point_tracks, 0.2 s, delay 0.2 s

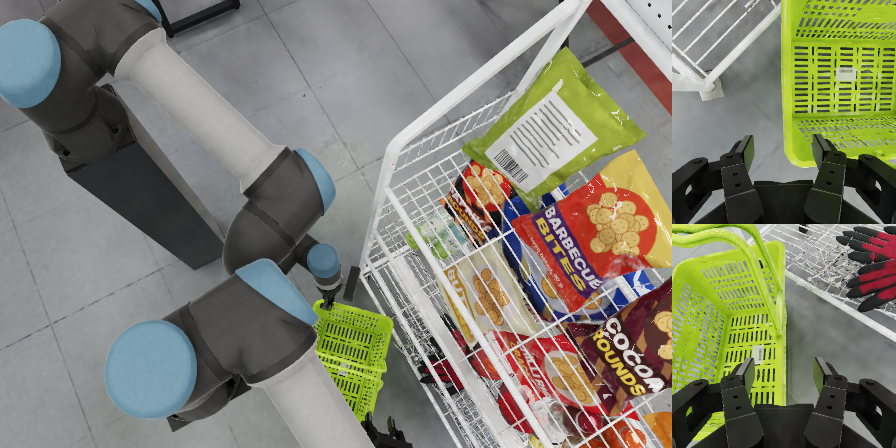R 120 538 1379, 0 -42 91, 94 30 14, 53. L -9 207 1474, 7 43 90, -25 88 -40, 53. Camera 1726, 0 -29 -96
0: (383.2, 456.7, 1.270)
1: (367.2, 416.6, 1.374)
2: (392.0, 423.2, 1.384)
10: (329.2, 281.4, 1.366)
11: (329.6, 306.3, 1.459)
12: (335.9, 283.0, 1.488)

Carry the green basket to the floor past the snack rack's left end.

0: (380.9, 450.6, 1.295)
1: (365.1, 411.7, 1.399)
2: (389.5, 418.1, 1.409)
10: (330.1, 284.9, 1.388)
11: (329.2, 309.2, 1.482)
12: (335.3, 286.1, 1.511)
